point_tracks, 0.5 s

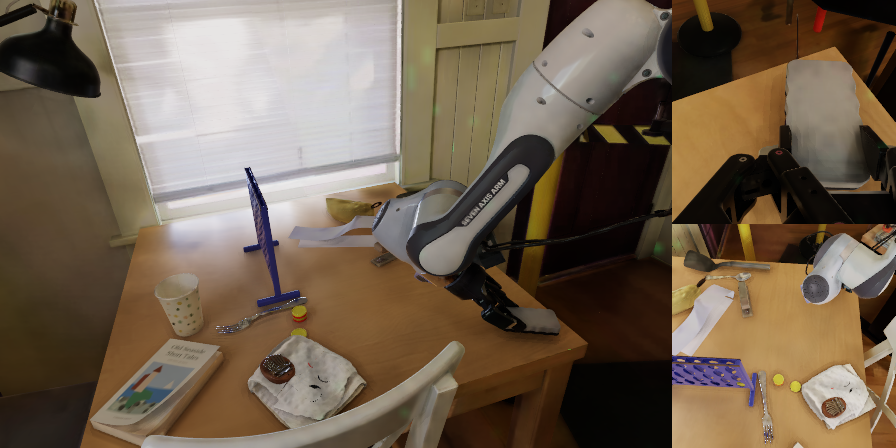R 354 182 806, 80 57 18, -13 46 -88, 52. Camera 595, -7 -88 -47
0: (470.5, 283.3, 0.784)
1: (511.3, 305.0, 0.837)
2: (520.5, 329.2, 0.774)

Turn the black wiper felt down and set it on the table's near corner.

0: (469.9, 290.5, 0.797)
1: (514.0, 315.8, 0.832)
2: (518.1, 326.4, 0.805)
